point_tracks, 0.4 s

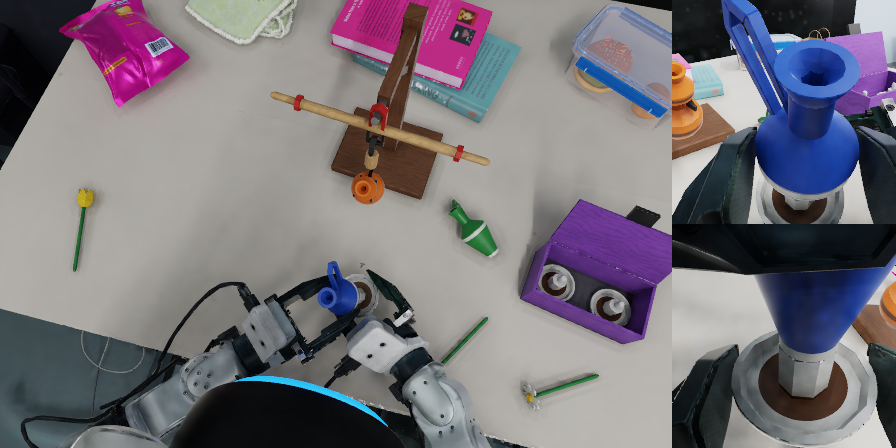R 25 88 629, -56 -67 49, 70 -70 -17, 56. L 6 86 572, 85 -51 14, 53 80 -29, 42. Camera 693, 0 -37 -93
0: (413.8, 368.2, 0.570)
1: (334.7, 311.9, 0.635)
2: (375.7, 272.5, 0.623)
10: (252.3, 353.0, 0.554)
11: (355.5, 319.2, 0.563)
12: (327.4, 275.1, 0.581)

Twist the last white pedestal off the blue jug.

0: (422.2, 359.1, 0.567)
1: (340.5, 310.1, 0.632)
2: (368.7, 274.6, 0.625)
10: (246.8, 341.0, 0.559)
11: (350.2, 315.9, 0.565)
12: (333.1, 278.9, 0.577)
